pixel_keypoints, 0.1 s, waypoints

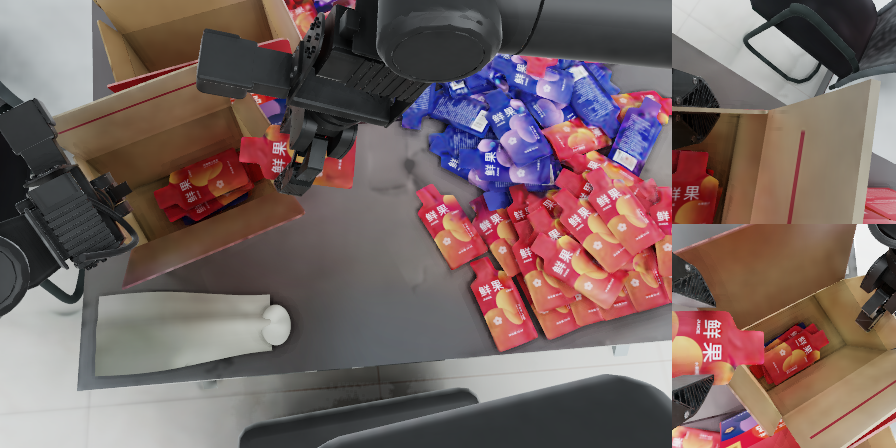R -57 -84 648, -35 22 91, 7 -96 26, 61. L -320 -37 761, -26 -14 96, 85 -51 16, 4. Camera 833, 0 -30 -95

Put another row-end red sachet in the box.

R417336533382439518375356505 L257474499278455498265466499
